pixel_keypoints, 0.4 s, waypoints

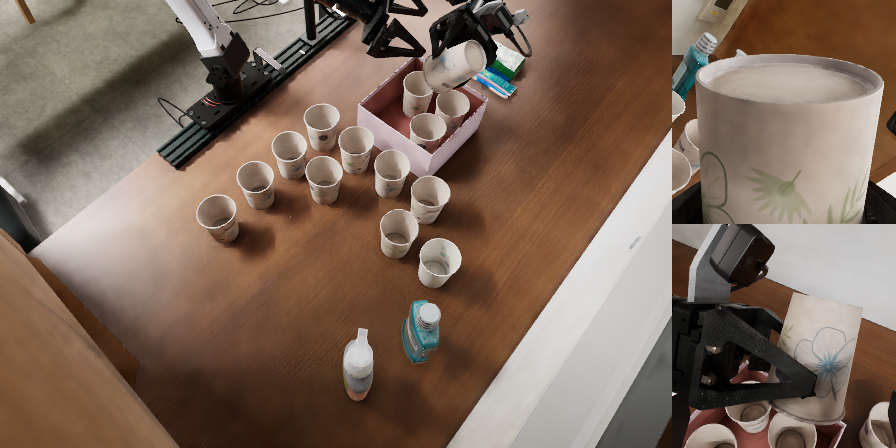R 134 -311 794, 89 32 33, -13 87 -48, 92. L 193 -264 834, -45 80 -40, -68 -60 -43, 67. Camera 871, 0 -46 -89

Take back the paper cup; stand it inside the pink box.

R516175570589201527563268535 L638200499622242476606289521
